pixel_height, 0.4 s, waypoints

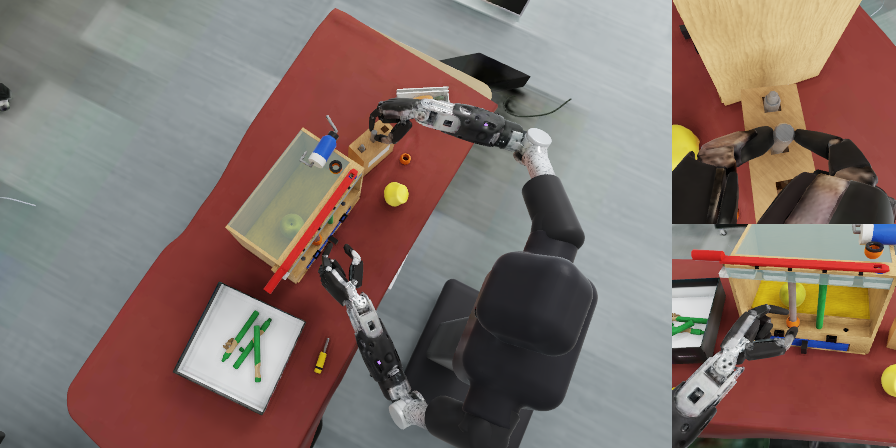R 98 1234 538, -58 77 -25, -53 -12 84, 15, tips 19 18 141, 20 60 144, 4 36 87, -12 31 84, -31 30 83. L 7 1260 243, 0 0 100, -96 -26 -1, 30, tips 14 18 140, 13 71 146, 15 37 84, 30 31 80, 47 27 75. Camera 1409, 0 97 23, 100 0 0

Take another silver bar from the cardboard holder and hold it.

R377114286501500501485t500500500 L381242171500496541508t500501500i500499500
